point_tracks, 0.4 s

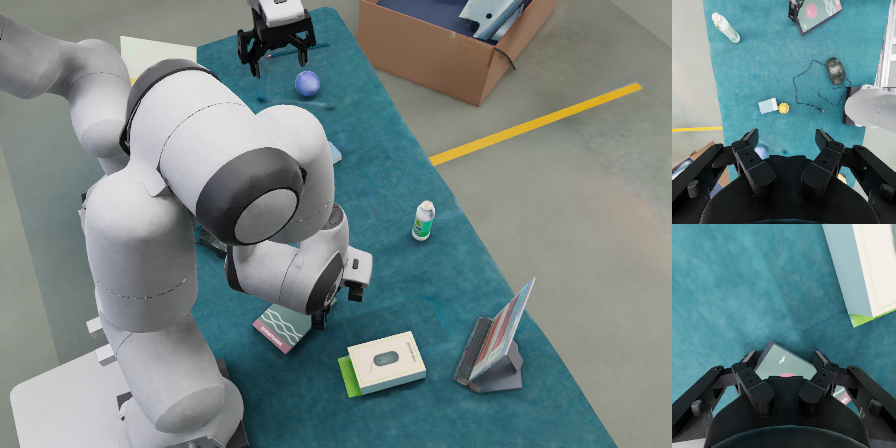R -24 168 1174, -1 56 83, -16 82 -56, 85. L -111 -307 1120, 1 56 83, -93 31 -20, 85. Camera 1080, 0 -56 -83
0: (323.8, 277.4, 1.074)
1: (328.7, 283.4, 1.203)
2: (320.0, 329.2, 1.145)
10: (273.6, 14.8, 1.021)
11: (253.8, 74.4, 1.110)
12: (304.7, 60.9, 1.131)

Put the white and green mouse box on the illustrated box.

0: (338.0, 266.8, 1.014)
1: (342.6, 274.2, 1.142)
2: (337.8, 322.5, 1.083)
